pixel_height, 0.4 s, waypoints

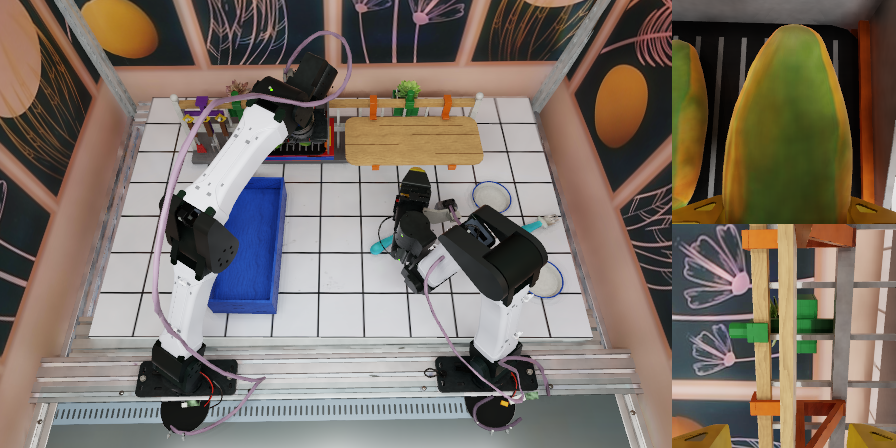R 170 801 558, 19 -4 98, 1 100 4, 44. L -70 717 623, 0 84 55, 100 -1 2, 34. Camera 945, 0 88 48, 100 0 0

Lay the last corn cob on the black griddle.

R414178144500500500499 L304132221499500500490
